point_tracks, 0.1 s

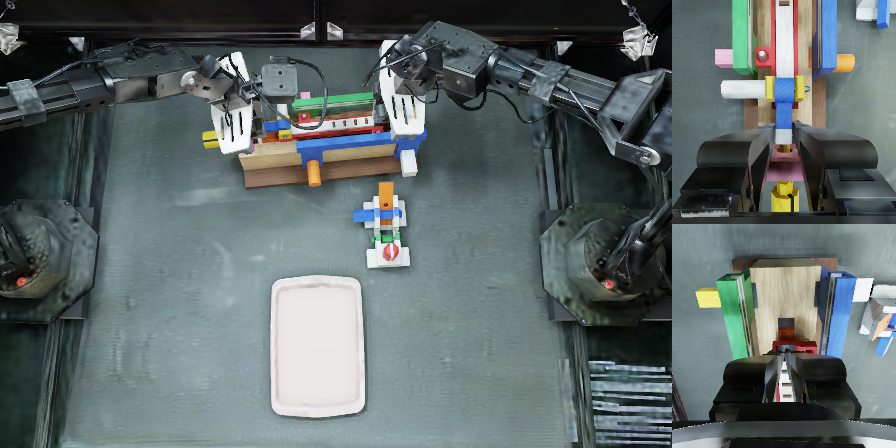R 71 -175 960, -19 26 94, 9 96 -25, 0. L -120 -155 944, 38 19 91, 11 96 -24, 12. Camera 993, 1 -25 -97
0: (401.6, 80.7, 0.846)
1: (378.9, 111.3, 0.962)
2: (380.2, 122.6, 0.957)
10: (219.6, 99.2, 0.835)
11: (261.9, 136.7, 0.940)
12: (260.4, 118.4, 0.947)

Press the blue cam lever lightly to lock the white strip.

0: (396.5, 83.1, 0.849)
1: (373.0, 113.2, 0.965)
2: (374.4, 124.4, 0.960)
10: (219.4, 99.4, 0.835)
11: (261.6, 133.3, 0.941)
12: (260.7, 121.8, 0.946)
